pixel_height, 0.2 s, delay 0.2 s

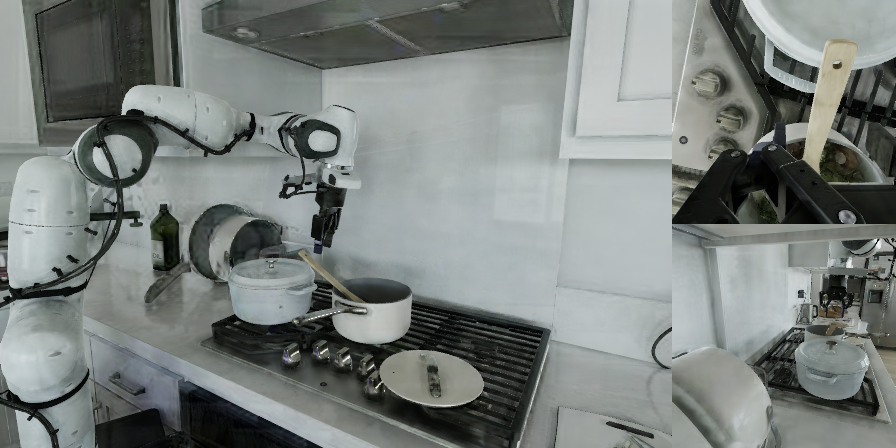R -33 233 1001, -16 98 9, 33 -3 94, 62. Camera 489, 0 17 99, 100 0 0

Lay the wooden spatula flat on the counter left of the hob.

R324245260497503500501
